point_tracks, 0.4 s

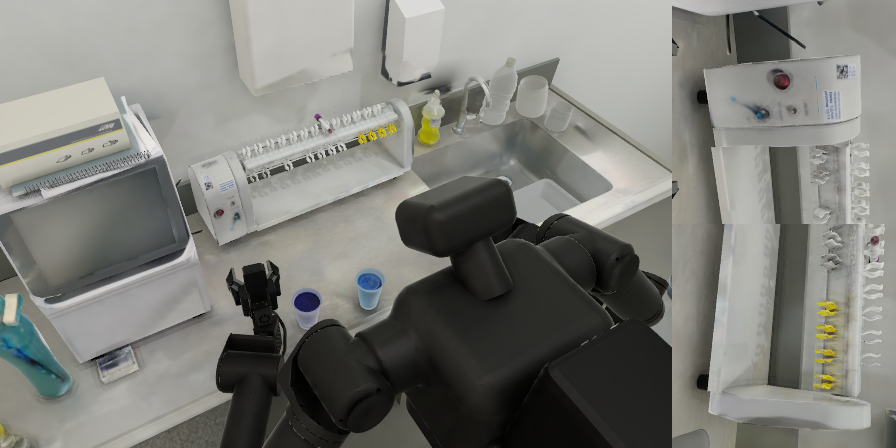R 234 -68 1427, -59 -45 67, 80 -44 41, 107. L -198 105 1242, -28 -58 77, 96 -21 20, 76. Camera 1100, 0 -68 -73
0: (456.8, 218.4, 1.347)
1: (405.9, 208.6, 1.401)
2: (440.4, 188.8, 1.453)
10: (260.0, 304.7, 1.150)
11: (271.4, 264.5, 1.252)
12: (230.6, 273.6, 1.233)

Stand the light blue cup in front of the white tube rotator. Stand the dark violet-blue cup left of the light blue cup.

0: (468.2, 255.1, 1.259)
1: (411.7, 252.1, 1.308)
2: (443.2, 225.2, 1.369)
10: (280.3, 332.2, 1.082)
11: (299.7, 289.5, 1.192)
12: (243.1, 301.1, 1.170)
